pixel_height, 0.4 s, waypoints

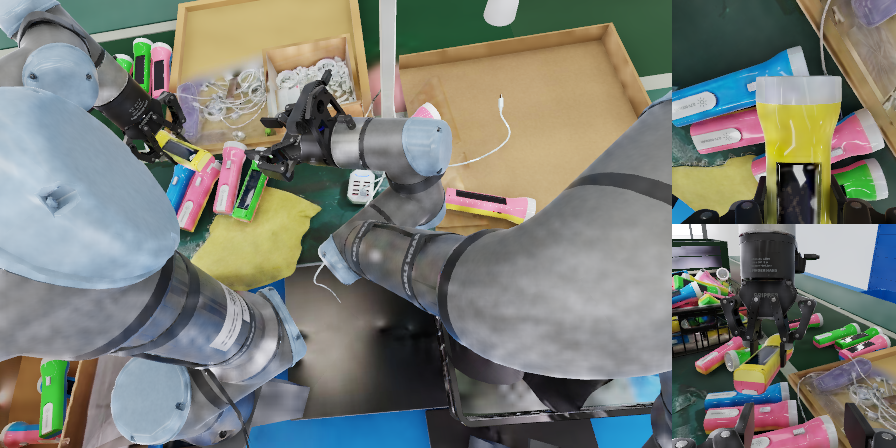R -204 566 411, -90 30 33, 35 1 94, 65. L -384 628 440, 21 97 -8, 52 -4 85, 42. Camera 776, -11 91 39, 99 12 0

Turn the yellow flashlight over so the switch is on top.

R238144181502492504499 L191141156493468498472
